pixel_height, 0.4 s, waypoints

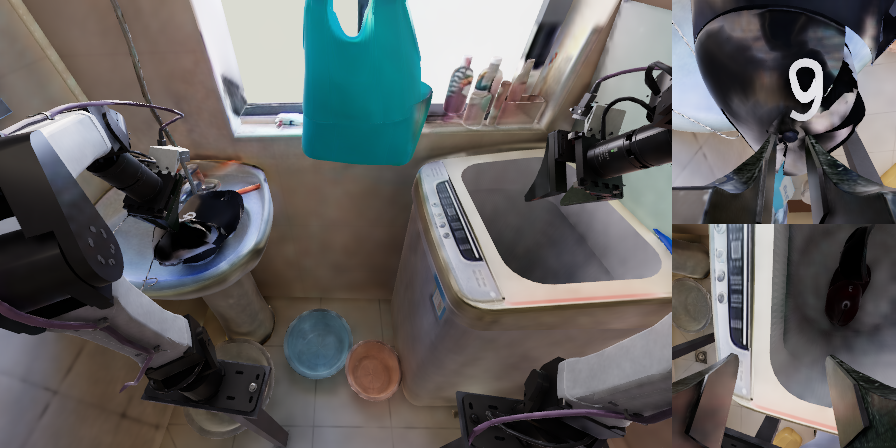R 380 354 394, -22 78 58, 97 23 5, 72. L -368 420 411, 2 92 38, 98 6 -18, 23. Camera 1034, -3 73 69, 100 3 0

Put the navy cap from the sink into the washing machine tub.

R525193694489496518501 L184226637508515498477
